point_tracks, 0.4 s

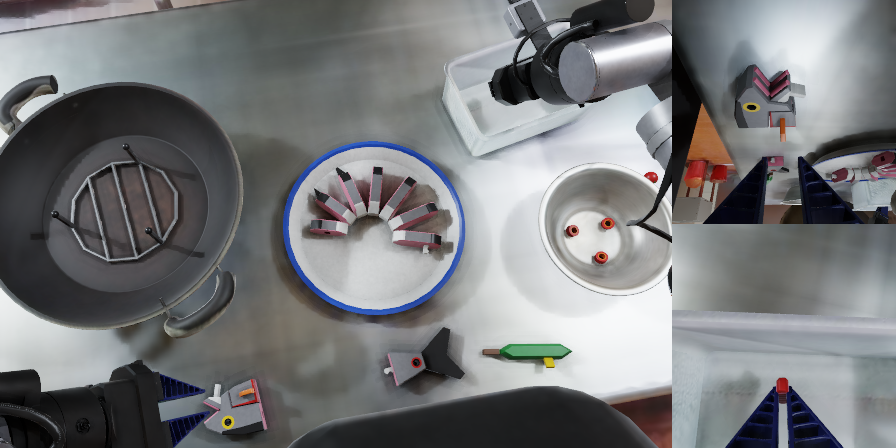R 264 -224 896, -23 -21 95, 91 -40 13, 8. L -173 226 710, 52 11 85, -28 -92 29, 25. Camera 838, 0 -31 -95
0: (546.7, 80.2, 0.782)
1: (494.6, 85.9, 0.894)
2: (510.0, 79.5, 0.898)
10: (117.5, 421.6, 0.609)
11: (194.9, 385.9, 0.717)
12: (202.2, 422.2, 0.704)

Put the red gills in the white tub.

0: (541.4, 89.6, 0.805)
1: (487.6, 95.8, 0.916)
2: (510.2, 86.3, 0.921)
10: (117.4, 421.7, 0.609)
11: (194.6, 385.5, 0.717)
12: (202.2, 422.5, 0.704)
